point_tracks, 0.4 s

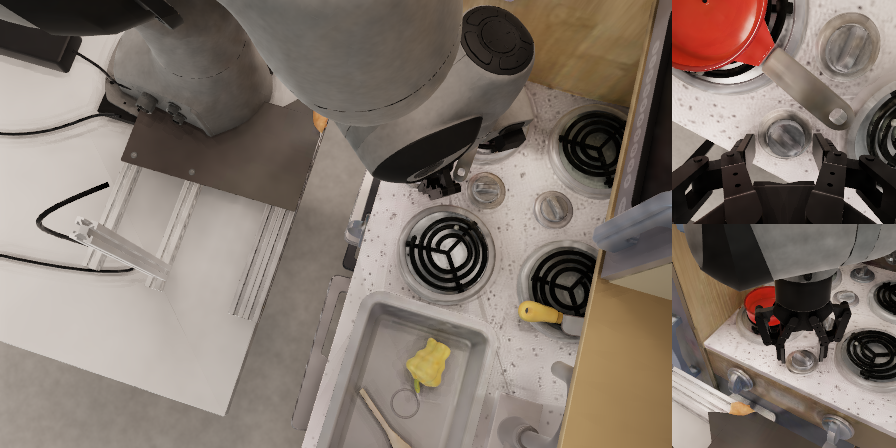R 114 -80 851, -7 23 97, 28 94 -21, 51. Camera 909, 0 -22 -98
0: (440.9, 131.3, 0.735)
1: (412.4, 140.6, 0.859)
2: (428.6, 189.3, 0.844)

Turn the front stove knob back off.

0: (443.2, 133.4, 0.733)
1: (416.2, 148.4, 0.855)
2: (428.7, 185.6, 0.844)
